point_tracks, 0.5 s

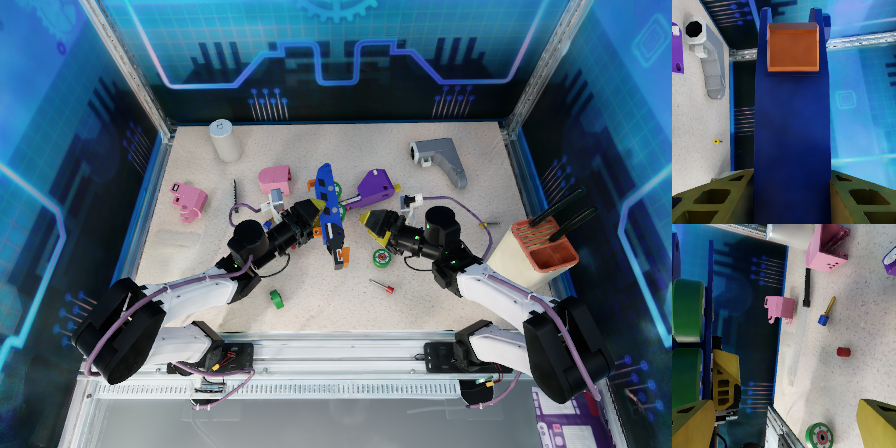R 76 3 880, -84 -29 45, 34 37 87, 70. L -33 -34 841, 77 -57 29, 3 -42 -91, 33. Camera 951, -2 -49 -87
0: (416.7, 241.4, 0.825)
1: (363.0, 218.2, 0.841)
2: (373.3, 232.1, 0.919)
10: (277.6, 240.3, 0.807)
11: (321.2, 203.4, 0.817)
12: (321.4, 214.2, 0.865)

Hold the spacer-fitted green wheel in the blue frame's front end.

0: (415.6, 244.5, 0.822)
1: (363.1, 233.3, 0.884)
2: (388.4, 239.3, 0.943)
10: (277.6, 240.3, 0.807)
11: (321.2, 204.9, 0.823)
12: (321.4, 212.8, 0.858)
